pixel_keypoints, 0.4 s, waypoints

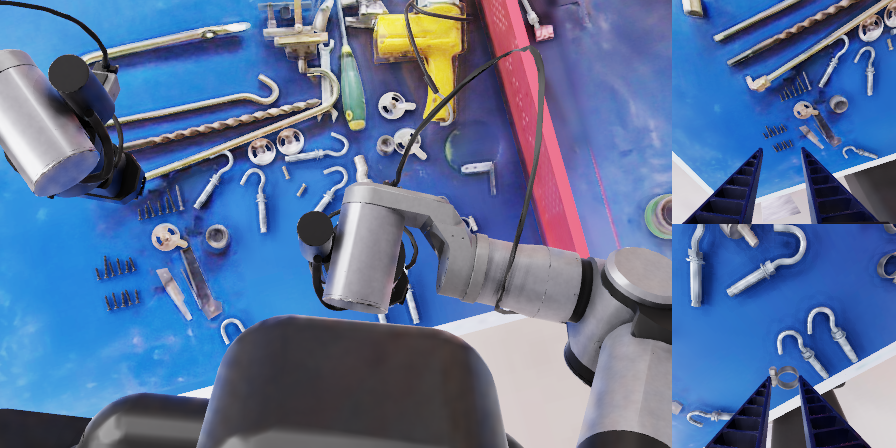R 28 84 1102, 0 15 99, 94 35 -6, 29. L -273 -38 1009, 0 15 99, 99 17 -3, 40. Camera 1162, 0 -15 -99

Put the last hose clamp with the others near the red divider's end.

R588505508572522506586530508 L245422500298460500253448500
